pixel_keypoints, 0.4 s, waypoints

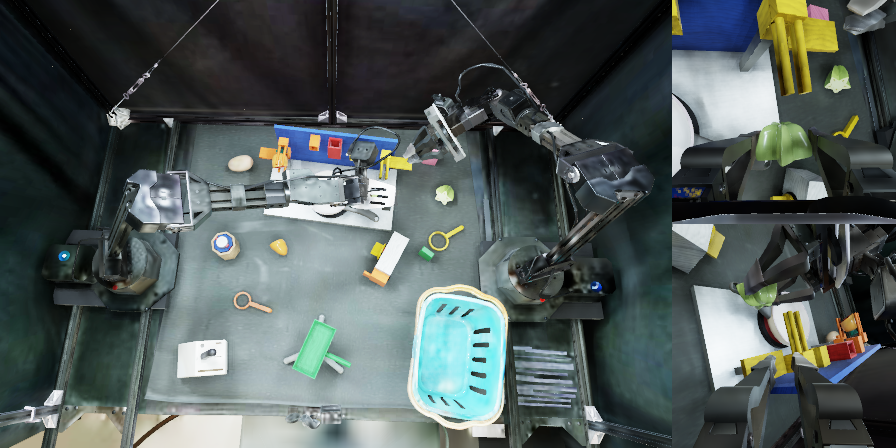R 171 -156 977, -81 45 38, -58 -52 -62, 12. L 108 -59 1005, 51 -2 86, 86 12 -50, 44. Camera 1043, 1 -30 -95

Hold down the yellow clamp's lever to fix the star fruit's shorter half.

R615371541571415537568407544 L522461500549464511541463489
